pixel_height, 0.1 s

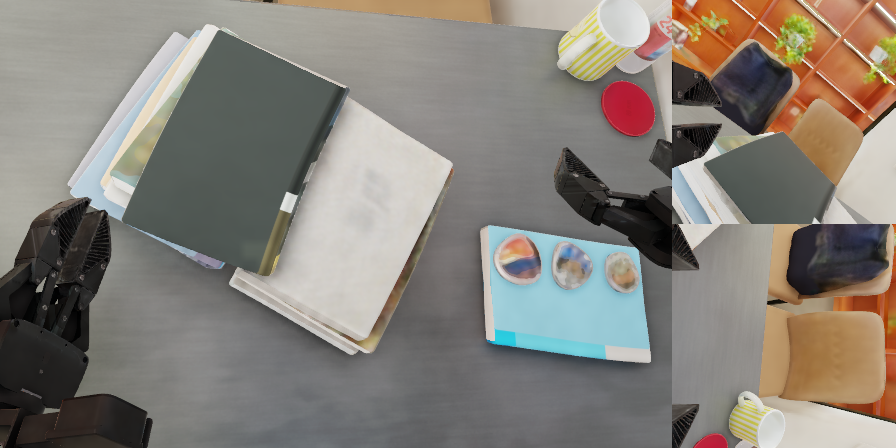R 412 526 256, -15 59 79, 98 0 18, 108. L -83 561 152, 21 23 95, 62 72 -32, 17. Camera 733, 23 94 27, 97 -24 0

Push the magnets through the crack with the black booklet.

L098236158509506513499
